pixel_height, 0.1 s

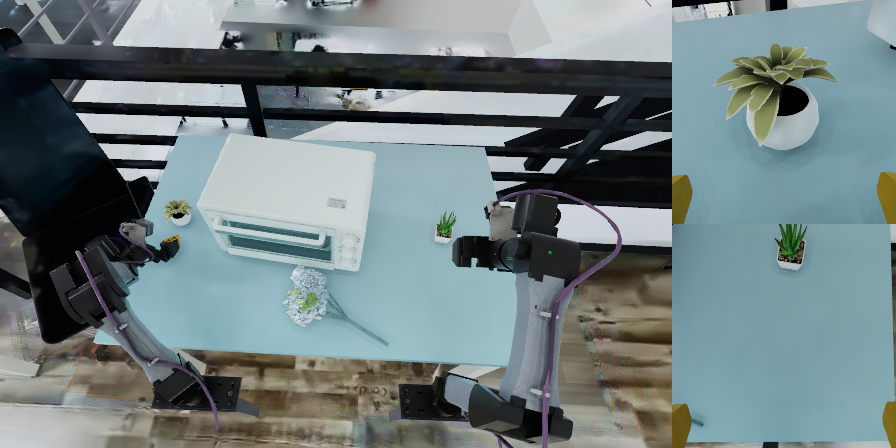R 333 668 341, 2 88 47, 100 0 -4, 93. L -527 933 542, 37 29 88, 92 0 -39, 93. Camera 979, 1 85 53, 100 -1 0

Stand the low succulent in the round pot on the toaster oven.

L164231045500500500500
